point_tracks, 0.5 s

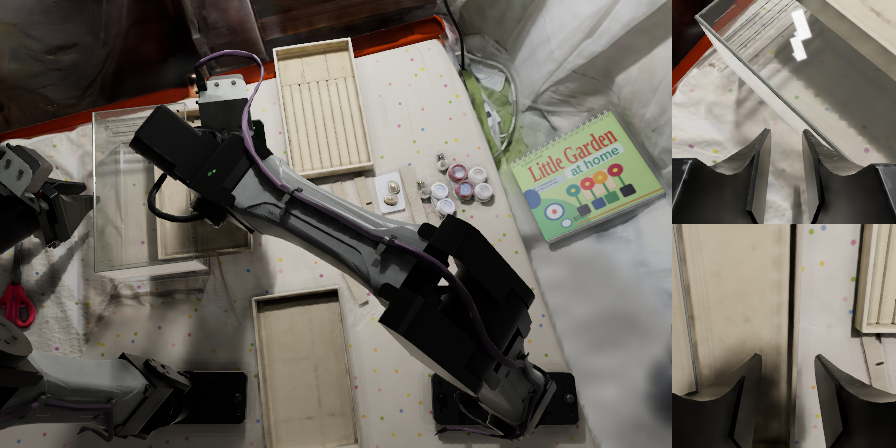R -138 -65 730, -11 -32 94, 99 -13 7, 43. L -362 -44 737, 55 -57 61, 78 60 -15, 25. Camera 771, 0 -24 -97
0: (232.5, 201.8, 0.617)
1: (217.2, 181.0, 0.728)
2: (261.4, 175.6, 0.732)
10: (5.2, 242.7, 0.664)
11: (95.4, 202.8, 0.734)
12: (73.0, 184.1, 0.740)

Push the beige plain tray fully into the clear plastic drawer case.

0: (254.4, 193.1, 0.618)
1: (205.1, 169.3, 0.704)
2: (250.4, 170.0, 0.733)
10: (5.1, 242.6, 0.664)
11: (95.4, 202.8, 0.734)
12: (72.7, 183.8, 0.740)
